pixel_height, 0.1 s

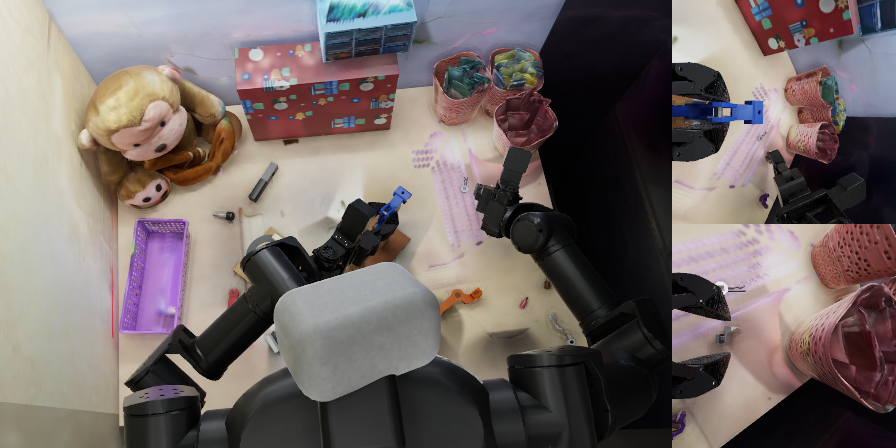R 356 1226 544, 21 81 54, 94 -2 -34, 38. L 92 1103 446, 55 51 66, 76 1 -65, 20. Camera 1266, -2 93 35, 100 2 0

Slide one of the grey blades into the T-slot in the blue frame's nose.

R494192039500500500462 L389211163500500500480
